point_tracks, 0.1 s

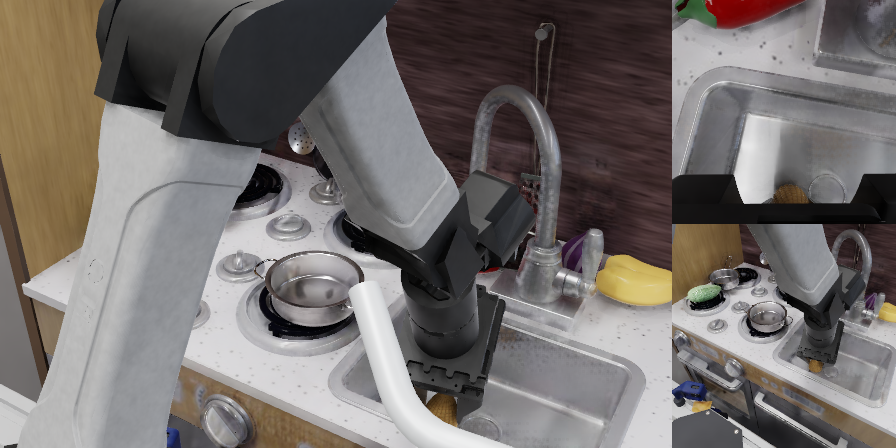R 97 173 780, 17 51 85, 94 18 -29, 31. Camera 584, 0 -85 -53
0: (430.4, 362.2, 0.679)
1: (413.3, 402.8, 0.788)
2: (466.5, 416.1, 0.773)

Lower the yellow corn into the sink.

0: (430.6, 368.0, 0.677)
1: (428.4, 411.4, 0.782)
2: (449.3, 416.6, 0.776)
